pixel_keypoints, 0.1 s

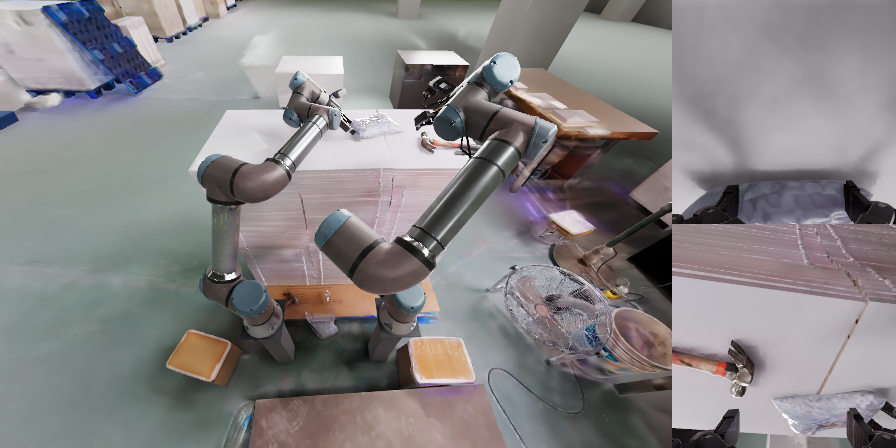R 322 -338 804, -11 -4 99, -99 11 -10, 88. L 77 -438 1062, 74 35 57, -14 -75 65, 88. Camera 567, 1 -66 -75

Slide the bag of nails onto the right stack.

R613332500 L503333499520350501525366501
